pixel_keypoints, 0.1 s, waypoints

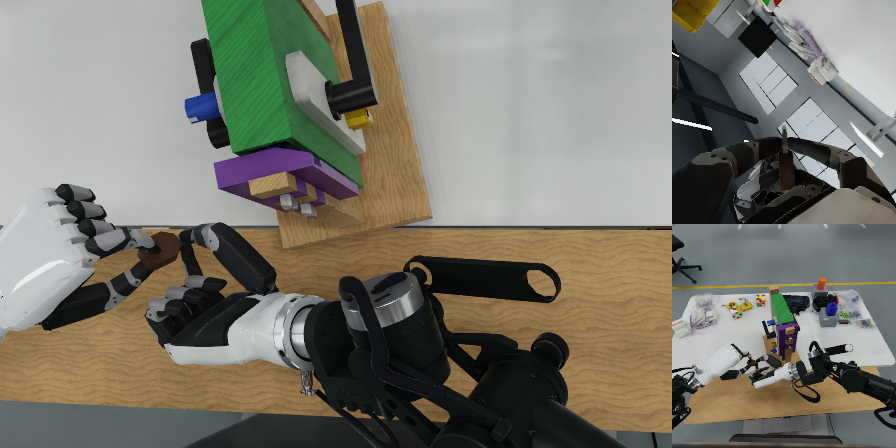R -133 9 729, -61 -73 32, -31 59 75, 3, tips -4 124 201, -4 149 205, -13 120 143, -34 125 144, -52 130 146. L -151 27 712, 86 -13 49, 32 -61 -72, 10, tips 10 120 204, 12 152 207, 20 119 144, 41 125 145, 59 131 146. Camera 859, -21 -8 -97

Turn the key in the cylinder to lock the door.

R427677502351496490342539511t500494502i500506503 L174579501324536505320557495t500500500i500500500m500500500
